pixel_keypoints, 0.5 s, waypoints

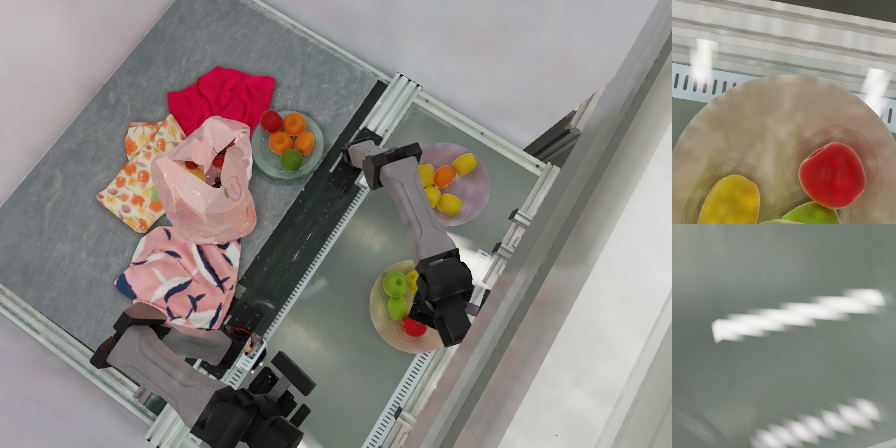R -143 415 787, 18 36 91, 75 55 -37, 74. L 198 170 851, 31 36 88, -41 89 -22, 58. Camera 1053, 0 -19 -98

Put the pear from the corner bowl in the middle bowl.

R409809500417773500447823500 L600625580598648582603605575
